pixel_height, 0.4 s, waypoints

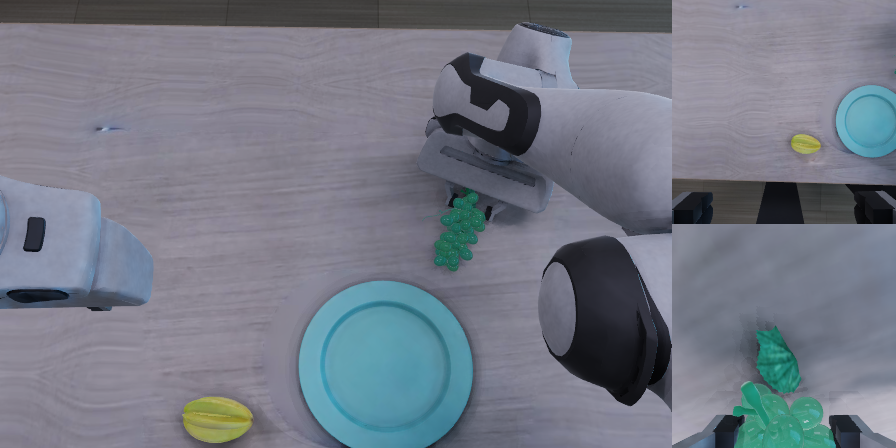R 209 899 415, -21 84 -50, 92 0 -40, 47. L -233 487 144, 1 100 3, 100 -1 2, 78. Camera 925, 0 92 39, 100 0 0

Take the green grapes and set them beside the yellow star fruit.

R472194094499523500496 L100273402489470491500
